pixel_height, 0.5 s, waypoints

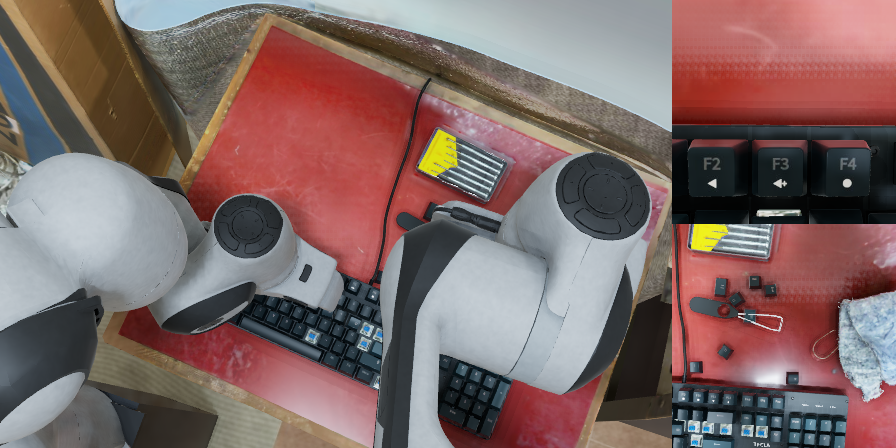R 185 863 165, -2 100 0, 94 2 -34, 78. L -89 1119 207, 1 100 0, 92 -1 -40, 14. Camera 1166, 0 97 24, 100 0 0

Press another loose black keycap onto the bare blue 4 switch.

L270276051499500501513
